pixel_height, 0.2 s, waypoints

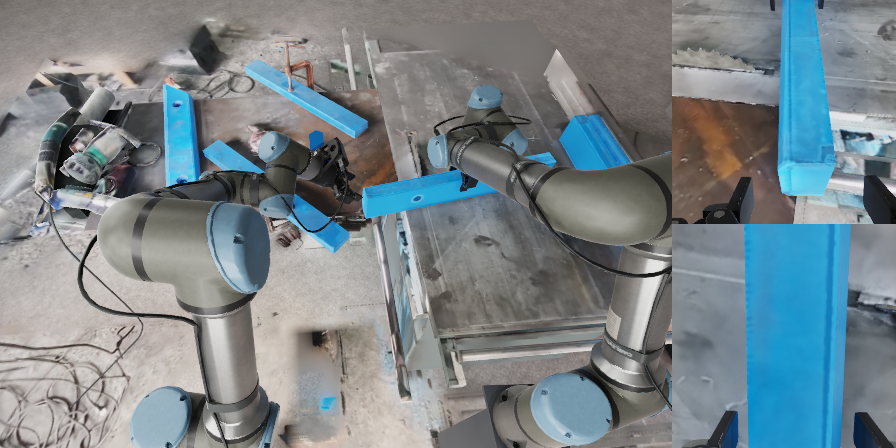R 364 921 777, 0 100 0, -23 0 97, 77. L 44 864 703, 68 72 17, 24 1 -97, 75. Camera 995, -1 83 56, 100 1 0

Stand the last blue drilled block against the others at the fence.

R458180075500500500499 L355188133500500500500
